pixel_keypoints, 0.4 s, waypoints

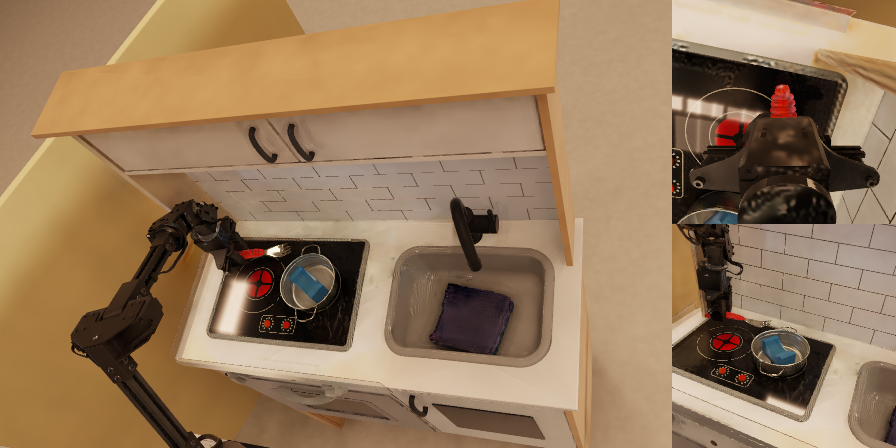R -172 55 1062, 38 46 80, 2 -87 49, 20. Camera 914, -38 -46 -80

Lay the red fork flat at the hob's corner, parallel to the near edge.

R365499495402552501403537492
